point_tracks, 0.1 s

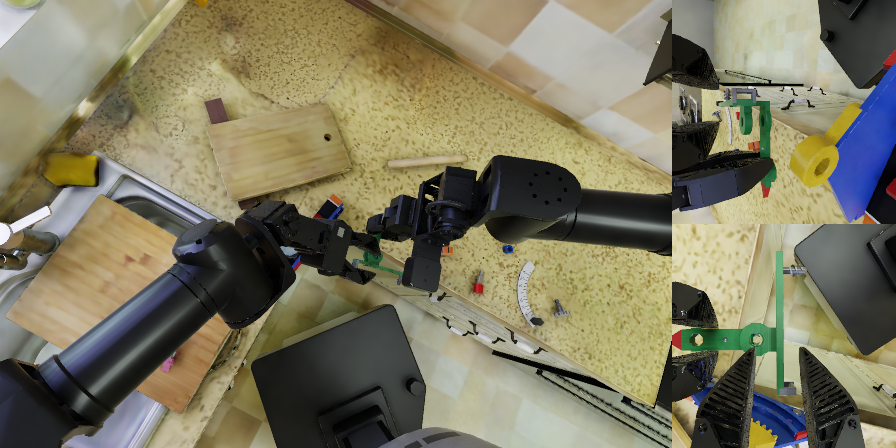R 88 20 718, -33 21 92, -92 -30 -26, 22. L 72 75 649, 64 30 71, 27 -95 16, 30. Camera 799, 14 -19 -97
0: (407.2, 220.9, 0.608)
1: (386.3, 236.2, 0.724)
2: (368.7, 230.4, 0.713)
10: (333.3, 247.9, 0.563)
11: (377.0, 250.7, 0.653)
12: (370.4, 276.4, 0.645)

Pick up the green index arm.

0: (407.3, 221.0, 0.608)
1: (381.8, 234.8, 0.721)
2: (373.4, 232.0, 0.716)
10: (338.8, 250.4, 0.576)
11: (381.4, 254.8, 0.663)
12: (375.8, 276.7, 0.656)
